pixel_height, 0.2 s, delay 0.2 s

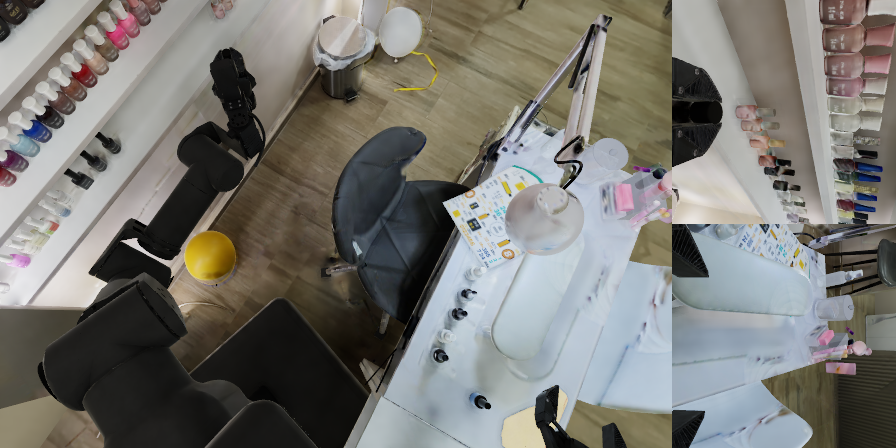R 462 767 -147, 47 56 68, 82 0 -57, 108. L -254 769 597, -27 20 94, 96 -1 28, 20. Camera 977, 0 97 24, 100 0 0

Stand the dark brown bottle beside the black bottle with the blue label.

L248072208500517500480
